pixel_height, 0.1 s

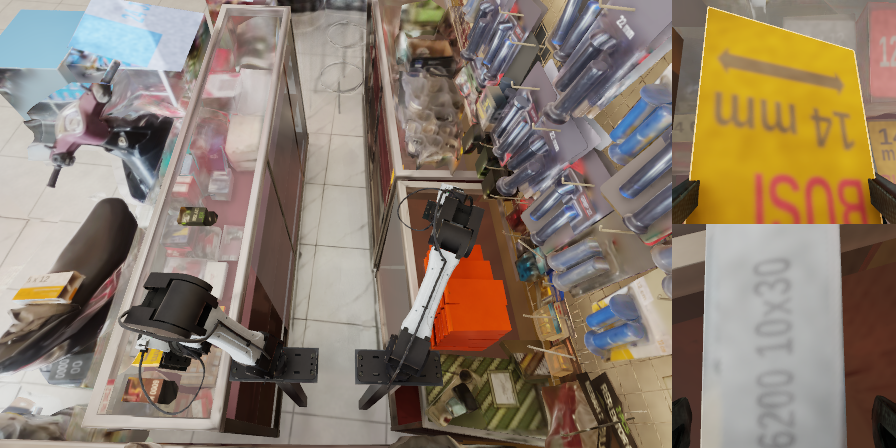R 401 1092 695, 24 71 66, 94 -1 -33, 92. L -425 1023 206, -59 81 0, 2 2 100, 70. Camera 1119, 1 86 51, 100 -2 0

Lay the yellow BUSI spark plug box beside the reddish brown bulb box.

R444209024502499499499 L174349091501503499485
